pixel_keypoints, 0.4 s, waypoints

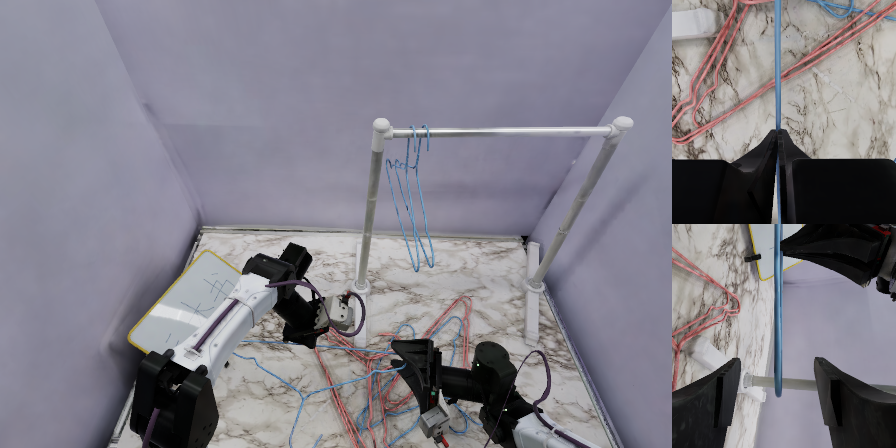R 129 284 734, -97 -6 25, -10 -81 -58, 63. L -50 264 769, 55 69 47, -15 64 -76, 3. Camera 896, 1 -69 -72

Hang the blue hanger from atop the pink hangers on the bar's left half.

R617710502558718498558681494 L444631500477682503479672496
